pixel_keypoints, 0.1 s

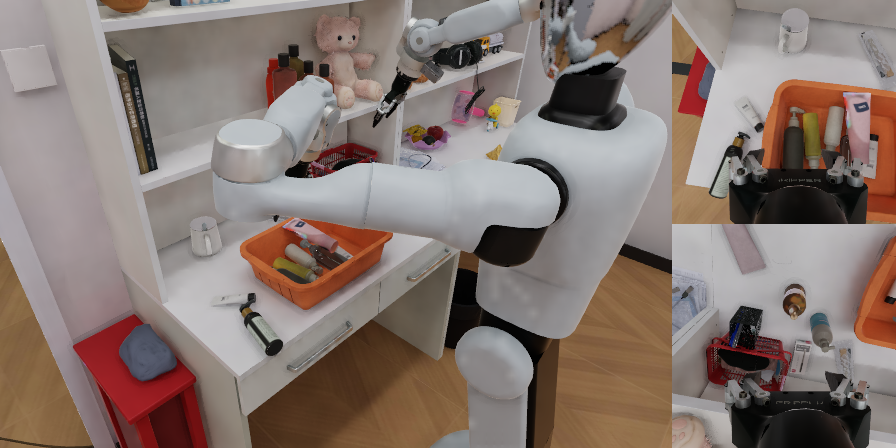R 140 -320 1457, -35 61 71, -54 49 -68, 83. L -121 -29 1127, -25 69 68, 59 -45 67, 75. Camera 835, 0 -85 -53

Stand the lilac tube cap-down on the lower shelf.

R565306510554346506542362510 L460426500462471498438494502
